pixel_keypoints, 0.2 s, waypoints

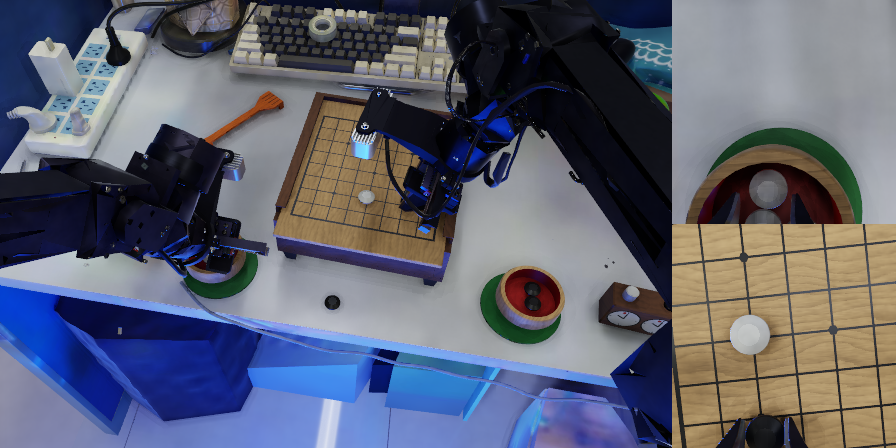R 83 -30 628, -38 43 82, 32 -77 55, 18. L -149 24 682, 10 13 99, 97 20 -13, 23. Camera 605, 0 -58 -82

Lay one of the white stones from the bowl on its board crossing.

R634372498570470507574449491 L344513512397533510367523510
